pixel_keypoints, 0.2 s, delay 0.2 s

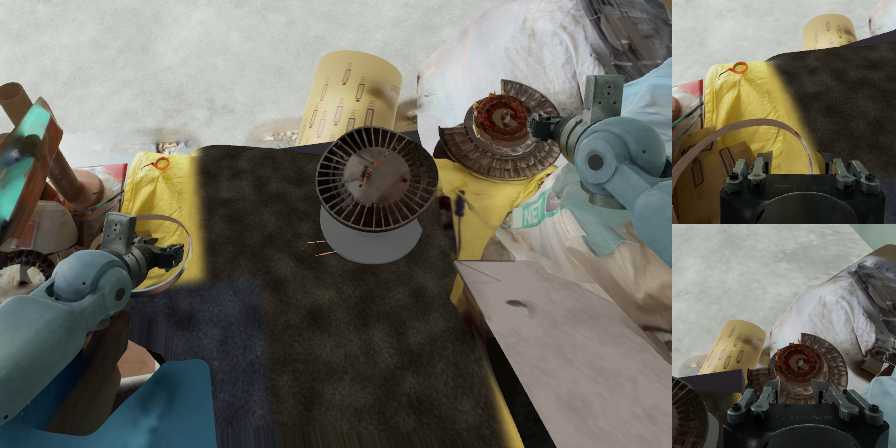R 336 -171 1016, 0 -31 95, 100 1 0, 35. L -307 35 1144, 9 -16 98, 98 20 -6, 49. Camera 1106, 0 -47 -88

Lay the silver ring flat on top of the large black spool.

R731362500687343500724344500 L311570499358558498320541500
